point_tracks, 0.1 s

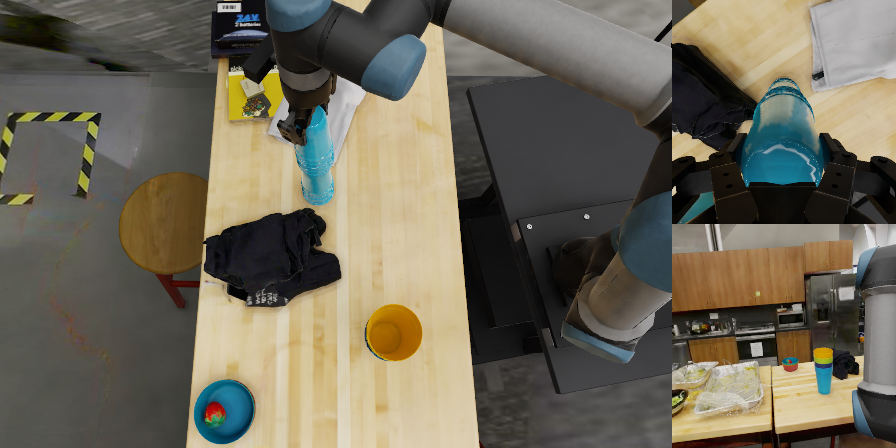R -43 -173 796, 1 30 95, 54 -80 25, 57. Camera 1026, 0 -30 -96
0: (306.4, 83.1, 0.682)
1: (298.7, 141.0, 0.787)
2: (323.1, 107.7, 0.806)

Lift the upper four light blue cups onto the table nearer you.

0: (306.4, 80.0, 0.672)
1: (304.6, 129.8, 0.782)
2: (316.4, 113.7, 0.791)
